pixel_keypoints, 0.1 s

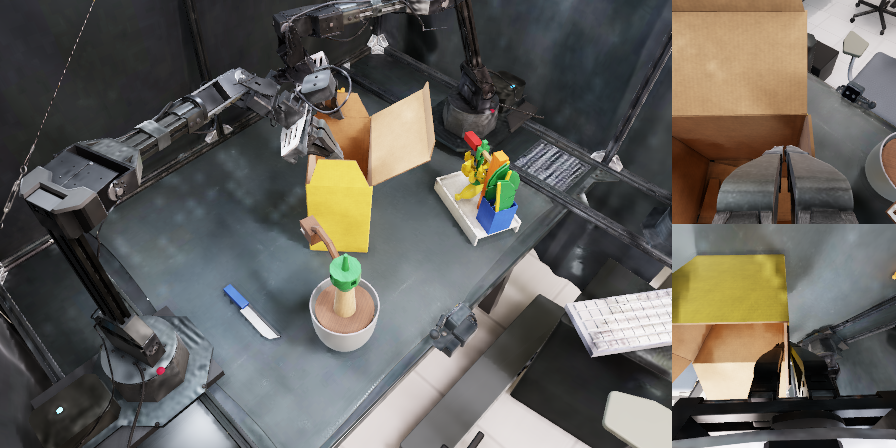R 6 -229 1095, 44 58 69, 6 -78 63, 3. L 3 -125 954, 75 45 48, -6 77 -63, 0. Camera 918, 0 -63 -78

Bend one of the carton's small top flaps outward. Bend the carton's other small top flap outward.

R476269500503341502503332498 L446344502498403503499392503
